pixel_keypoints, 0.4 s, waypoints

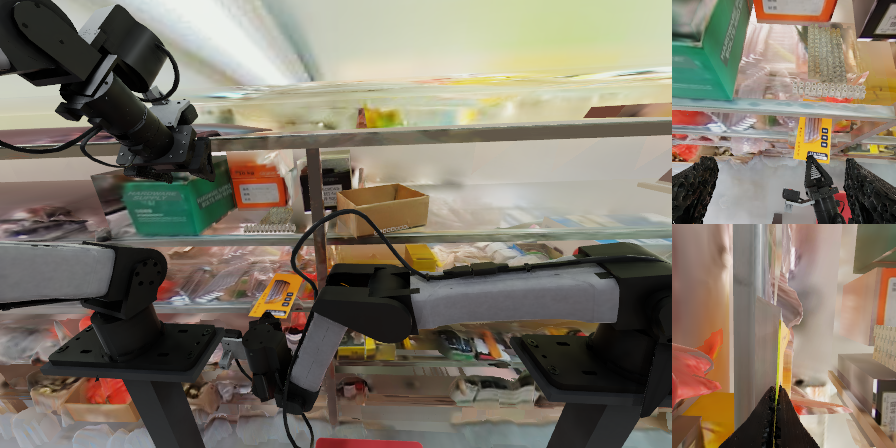R -173 231 639, -26 -34 91, -4 -93 -36, 3. L -264 -87 458, 3 34 94, 100 -3 -2, 78. Camera 598, -4 -93 -37

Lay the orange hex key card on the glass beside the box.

R434687492434632490433625493 L305360501384428496329431503
